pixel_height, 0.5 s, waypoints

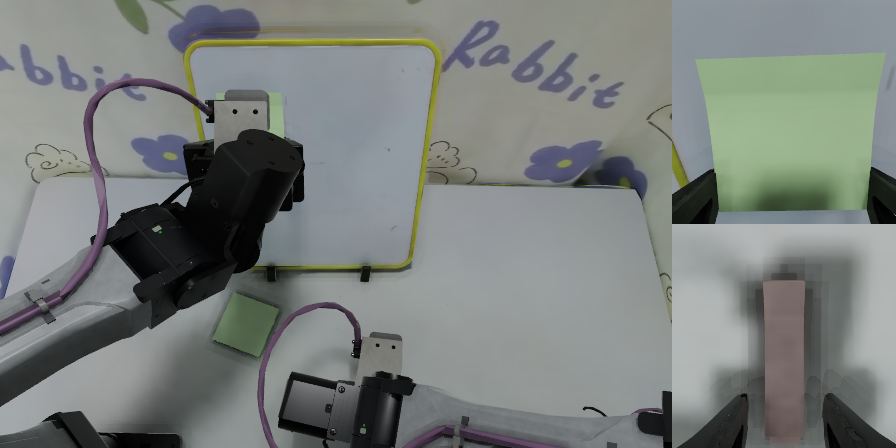R 44 694 16, 1 100 9, 99 0 -11, 38. L -101 496 306, -2 50 87, 100 3 1, 75. Camera 728, 0 92 38, 100 0 0

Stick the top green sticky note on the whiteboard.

R369409034500500500499 L254147232500501499498
